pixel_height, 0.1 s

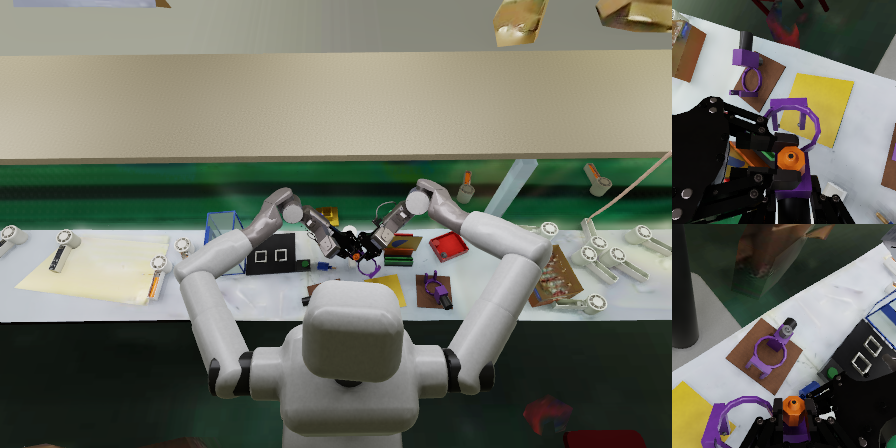R 65 1043 520, -64 69 -34, -70 -33 63, 20. L 60 1077 549, 70 67 -25, -68 54 -50, 30. Camera 1234, 0 85 52, 100 0 0

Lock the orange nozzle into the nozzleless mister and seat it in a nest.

R358256187500500500480 L355252157500500500470
